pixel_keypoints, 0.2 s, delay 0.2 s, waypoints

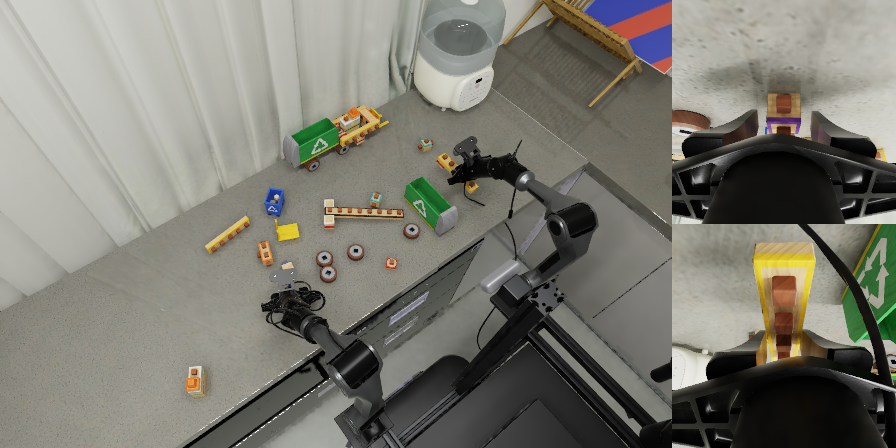R 390 -168 1496, -35 -2 94, -82 48 -30, 31. L -135 207 1365, -12 -10 99, -98 19 -10, 52. Camera 1302, 0 -52 -85

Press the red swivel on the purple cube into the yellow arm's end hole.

R647416500625418497621423503 L455625505442611505465605504
